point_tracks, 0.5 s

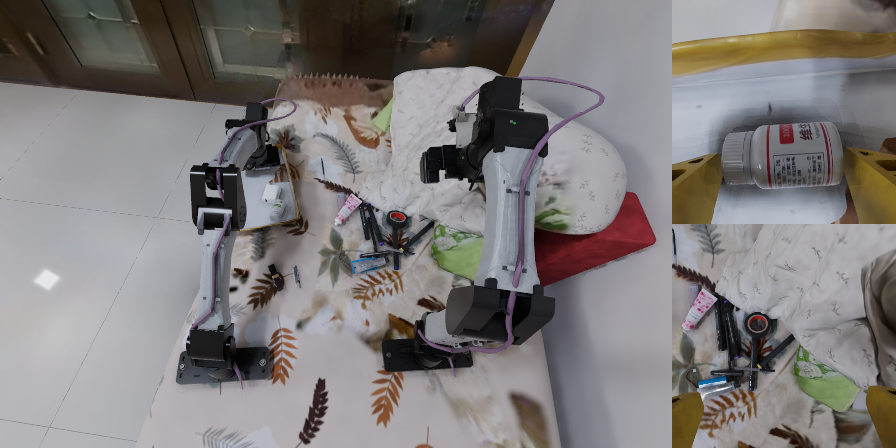R 239 -104 721, -3 7 100, 100 -3 3, 94. L -237 -185 1110, -12 16 98, 98 -15 15, 70. Camera 868, 0 -54 -84
0: (479.6, 157.0, 0.602)
1: (426.2, 173.3, 0.720)
2: (482.3, 171.6, 0.723)
10: (255.9, 150.3, 0.992)
11: (274.2, 162.6, 1.116)
12: (244.8, 166.3, 1.103)

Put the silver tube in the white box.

0: (479.7, 157.0, 0.602)
1: (426.2, 173.4, 0.720)
2: (482.3, 171.7, 0.723)
10: (255.8, 145.9, 0.938)
11: (278.7, 159.3, 1.059)
12: (247.9, 160.9, 1.055)
